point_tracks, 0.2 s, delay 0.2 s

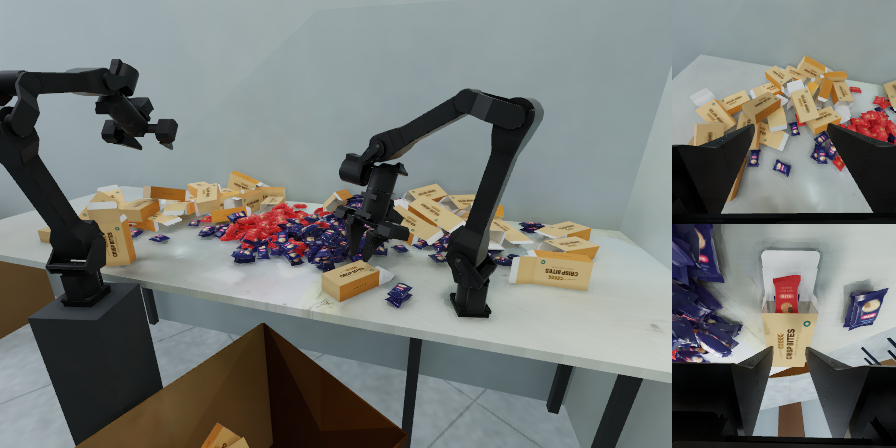R 54 66 758, -28 95 11, 60 26 -75, 37. L -511 -218 960, 4 37 93, 100 0 -5, 86. Camera 405, 0 -94 -35
0: (375.8, 201.9, 0.745)
1: (351.9, 249.7, 0.779)
2: (368.7, 258.0, 0.736)
10: (128.7, 118.9, 0.848)
11: (172.9, 146.6, 0.957)
12: (136.4, 146.9, 0.963)

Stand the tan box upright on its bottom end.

0: (374.4, 205.8, 0.746)
1: (345.1, 250.5, 0.796)
2: (374.0, 265.2, 0.721)
10: (128.6, 119.0, 0.848)
11: (172.9, 146.6, 0.957)
12: (136.4, 146.9, 0.963)
